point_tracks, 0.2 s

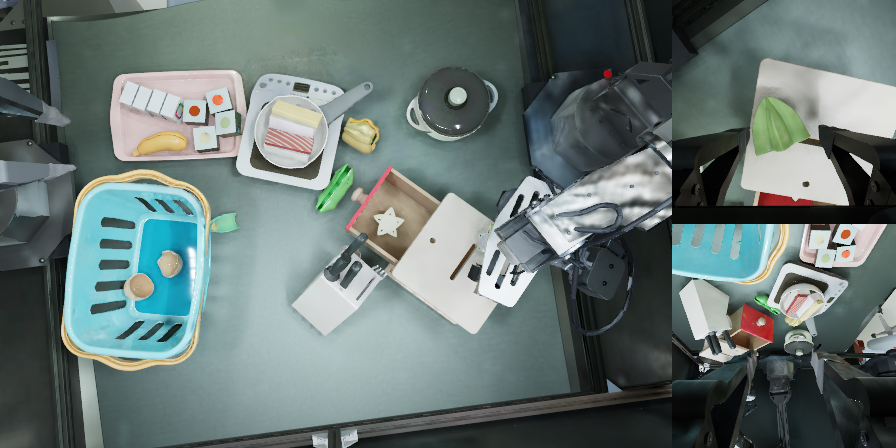R -284 -81 475, 62 -4 78, -15 -99 7, 42. L 217 28 637, 11 13 99, -41 91 -7, 62. Camera 774, 0 -7 -100
0: (-98.3, 131.7, 0.381)
1: (63.5, 174.8, 0.473)
2: (56.8, 115.5, 0.477)
10: (517.4, 235.8, 0.519)
11: (481.7, 271.8, 0.634)
12: (504.4, 217.6, 0.640)

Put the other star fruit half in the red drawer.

0: (-98.1, 131.8, 0.381)
1: (63.7, 175.4, 0.473)
2: (56.8, 115.0, 0.477)
10: (516.9, 235.3, 0.522)
11: (487.9, 257.3, 0.639)
12: (499.9, 229.5, 0.641)
